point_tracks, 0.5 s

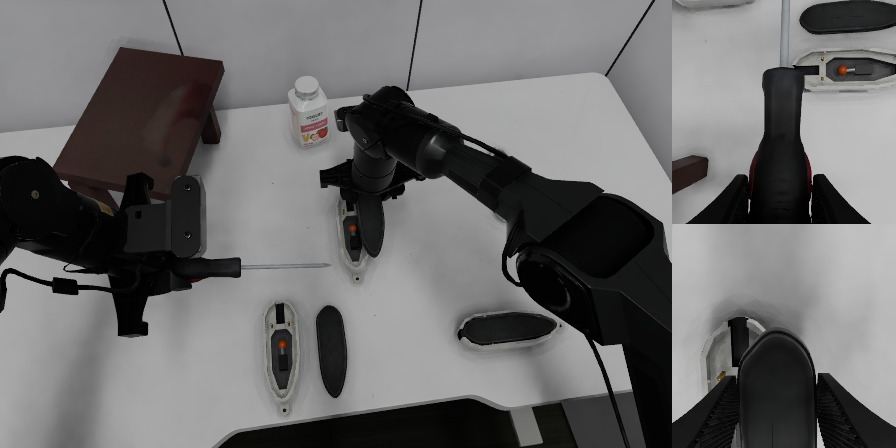R 49 -47 756, -1 32 95, 100 -8 4, 39. L -174 49 548, 29 30 91, 9 94 -33, 32. Camera 693, 0 -52 -86
0: (374.8, 158.4, 0.642)
1: (348.7, 194.6, 0.755)
2: (387.4, 191.6, 0.757)
10: (100.8, 238.7, 0.439)
11: (178.5, 291.0, 0.539)
12: (179.4, 245.4, 0.557)

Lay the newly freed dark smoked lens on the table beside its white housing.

0: (405.1, 161.4, 0.670)
1: (377.5, 202.3, 0.778)
2: (411.4, 199.7, 0.781)
10: (100.9, 238.6, 0.439)
11: (178.6, 284.6, 0.542)
12: (179.3, 251.3, 0.554)
